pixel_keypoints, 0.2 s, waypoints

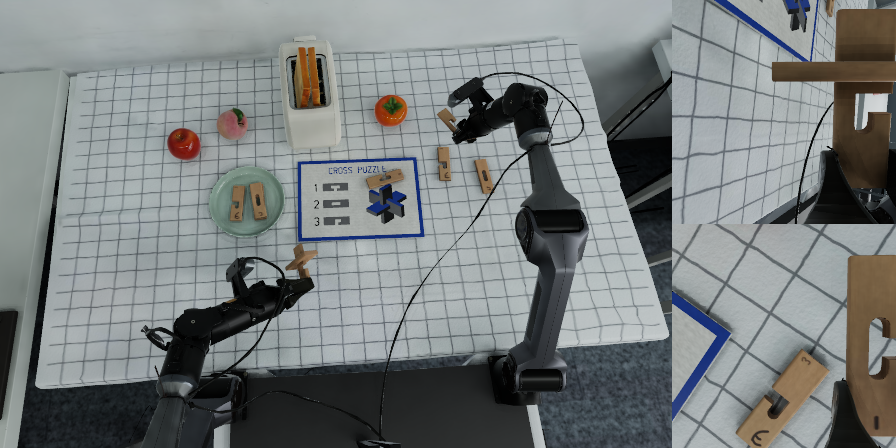R 303 -220 1015, -24 7 97, 80 -56 23, 28. L -63 120 809, 76 -24 60, 49 -40 -78, 28. Camera 974, -1 -31 -95

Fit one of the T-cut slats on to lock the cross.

R645344484610372486616365481 L412628500469591514465596487
